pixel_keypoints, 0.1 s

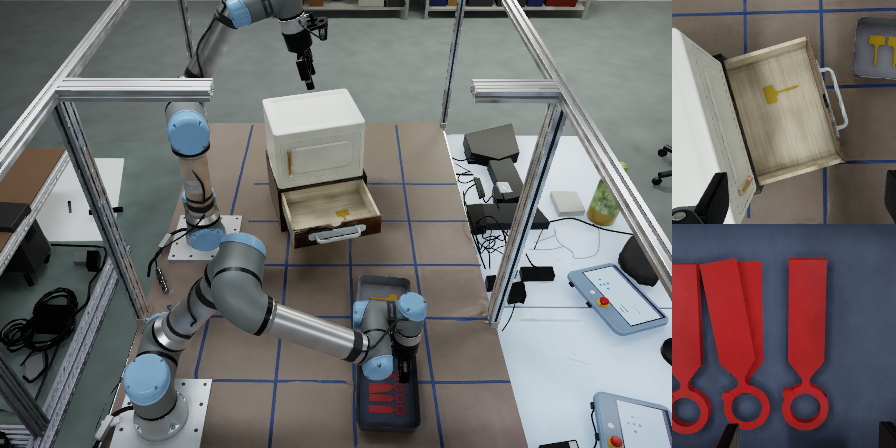R 198 443 1663, -1 74 68, 4 -68 73, 77. L -71 -424 1640, 26 71 65, -1 68 -74, 87. Camera 1490, 0 -74 -68

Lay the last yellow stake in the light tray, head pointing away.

R569675488567734486565687491 L464234500476303498477275502
